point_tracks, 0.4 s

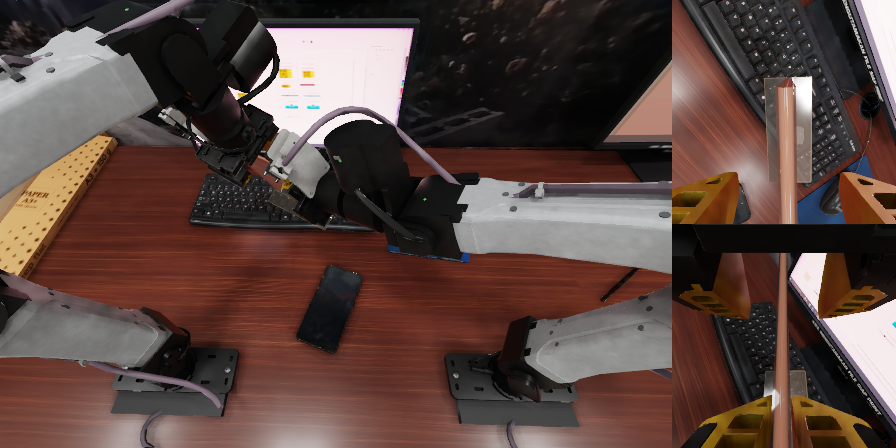R -69 -71 480, -69 -29 67, 48 -87 12, 4. L -136 -106 497, 2 17 99, 50 -86 13, 50. Camera 580, -2 -59 -81
0: (346.3, 196.4, 0.400)
1: (288.7, 185.7, 0.479)
2: (296.4, 172.7, 0.482)
10: (224.7, 123.6, 0.379)
11: (264.2, 142.4, 0.502)
12: (241.5, 177.5, 0.493)

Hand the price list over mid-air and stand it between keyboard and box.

0: (346.6, 196.7, 0.401)
1: (289.8, 184.8, 0.480)
2: (296.2, 174.1, 0.482)
10: (224.8, 123.7, 0.379)
11: (256.2, 154.8, 0.499)
12: (249.7, 164.9, 0.496)
